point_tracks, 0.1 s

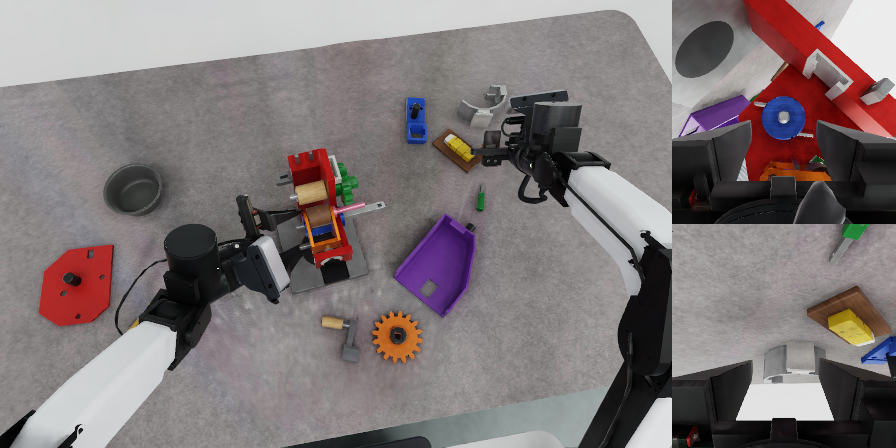R 312 -150 806, 0 -36 93, -100 1 0, 55. L -56 9 670, 72 -41 55, -19 -89 -41, 54. Camera 748, 0 -39 -92
0: (533.1, 156.3, 0.694)
1: (526.0, 142.2, 0.806)
2: (485.3, 142.8, 0.807)
10: (232.4, 266.5, 0.604)
11: (294.0, 208.2, 0.655)
12: (305.0, 251.0, 0.685)

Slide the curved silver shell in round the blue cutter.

0: (533.2, 156.3, 0.694)
1: (526.3, 142.2, 0.806)
2: (485.0, 142.8, 0.807)
10: (226.1, 270.5, 0.598)
11: (288.6, 211.1, 0.649)
12: (300.1, 254.9, 0.680)
